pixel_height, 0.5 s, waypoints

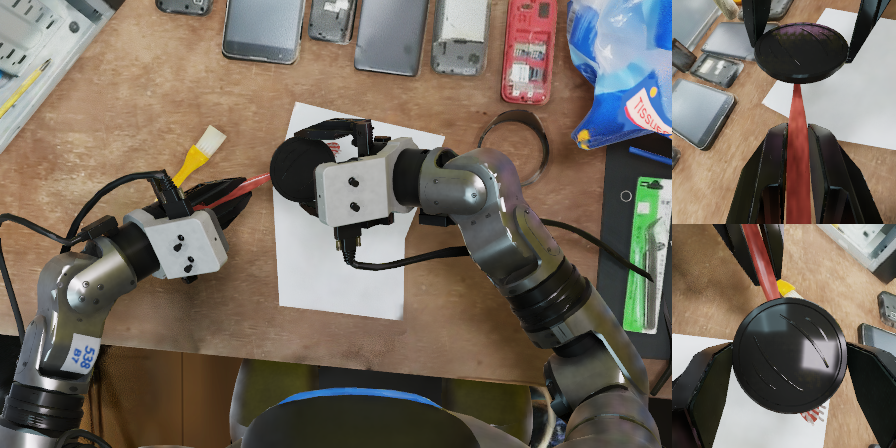R -57 798 71, -85 52 11, -6 -29 96, 61. L -123 803 52, 71 50 49, 32 39 -86, 11. Camera 878, -4 100 3, 100 4 0

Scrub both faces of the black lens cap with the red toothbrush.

R308171080500500500459 L231199076500501501489
